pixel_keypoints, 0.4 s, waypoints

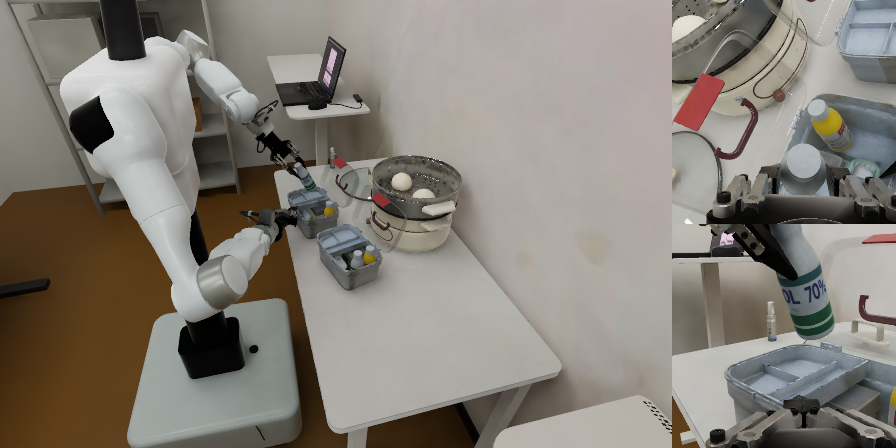R -137 -59 1299, 32 -39 86, 94 19 -27, 0. L -120 -179 1279, 65 67 36, -58 74 -34, 39. Camera 822, 0 -80 -59

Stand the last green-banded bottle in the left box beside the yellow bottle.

R447495501459475501464477501 L445386493464432496472419494
